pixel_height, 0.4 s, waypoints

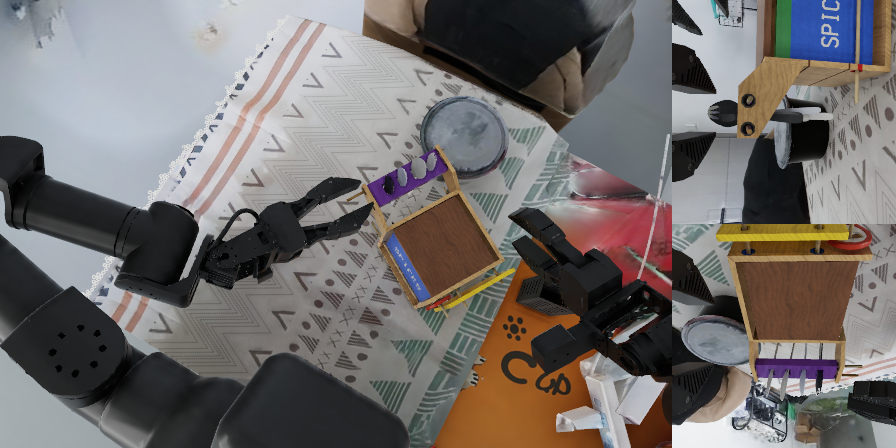R 290 796 167, -37 65 67, -31 -76 56, 56. L 38 815 223, 85 26 46, -48 2 88, 37. Camera 1035, 0 98 21, 100 0 0

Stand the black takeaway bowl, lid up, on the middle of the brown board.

R522220223492510508501 L360182231502514508508
